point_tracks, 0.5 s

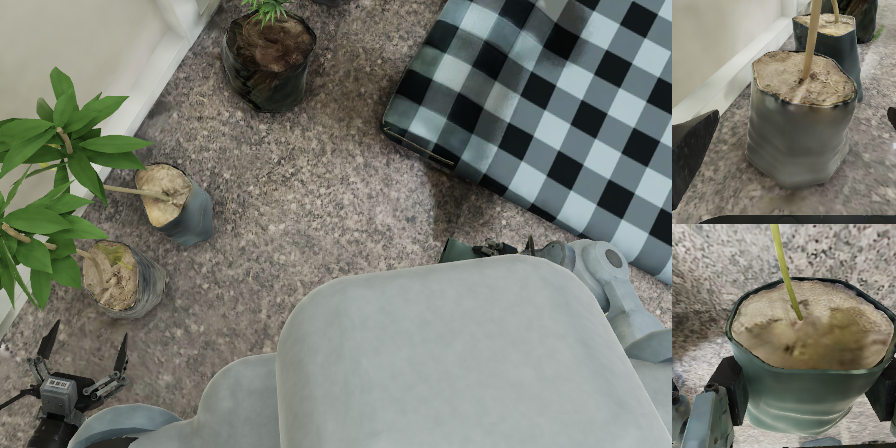R 195 76 1293, -38 3 93, -35 92 -17, 60. L -358 151 1232, 18 -88 44, 98 18 -3, 101. Camera 1371, 0 -19 -98
0: (506.3, 275.3, 1.182)
1: (470.7, 249.3, 1.300)
2: (453.9, 297.3, 1.286)
10: (67.0, 405.8, 1.179)
11: (133.2, 334.2, 1.230)
12: (53.3, 318.8, 1.234)

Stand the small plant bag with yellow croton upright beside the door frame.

0: (505.4, 275.5, 1.180)
1: (467.6, 255.6, 1.296)
2: (456.3, 290.1, 1.287)
10: (67.1, 405.8, 1.179)
11: (133.4, 334.1, 1.230)
12: (53.3, 318.8, 1.234)
